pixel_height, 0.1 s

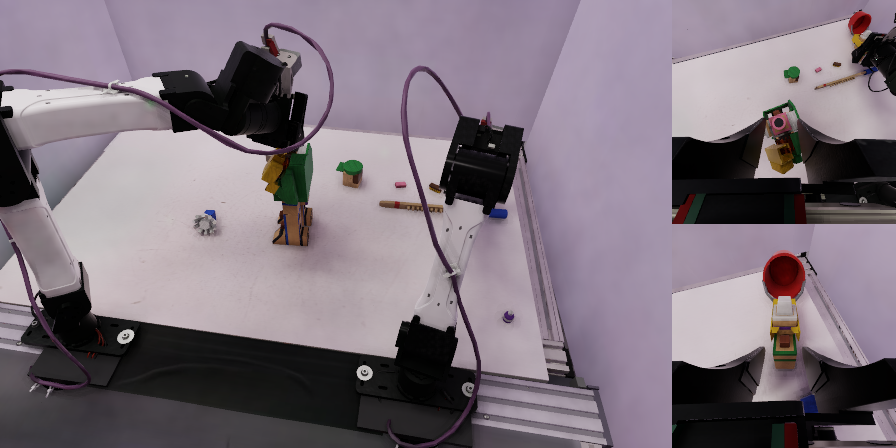R 353 681 835, 43 38 82, 89 0 -46, 60. L -86 463 697, 39 46 80, 90 0 -44, 50. Camera 727, 0 71 70, 100 0 0

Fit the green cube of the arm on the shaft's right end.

R479177049500500499501 L289136261500500501499
